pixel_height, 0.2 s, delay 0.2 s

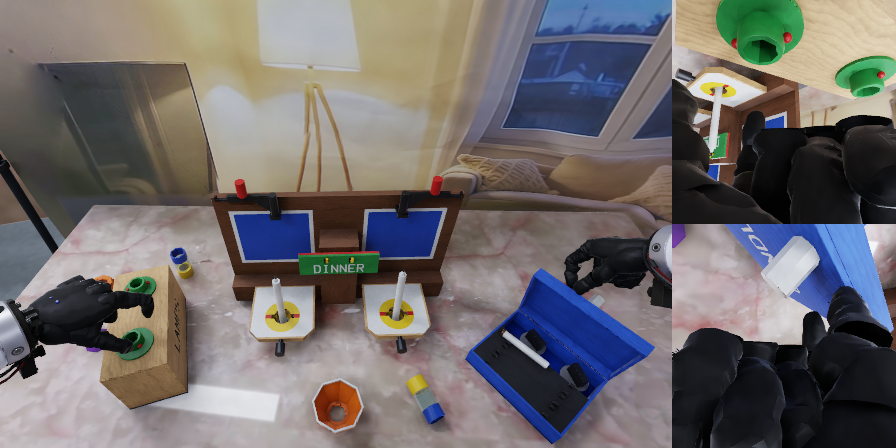R 420 525 390, -73 68 -8, -40 -52 -75, 6, tips -7 -141 174, -8 -161 176, -18 -134 104, -4 -136 98, 14 -135 95. L -326 538 304, 70 71 -12, 17 0 99, 43, tips 0 127 198, 4 181 186, 1 131 108, 14 131 99, 30 132 94. Camera 723, 0 70 71, 100 0 0

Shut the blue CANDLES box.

R551302184499499499499t500500500 L135329186500500500503t500500500i500500500
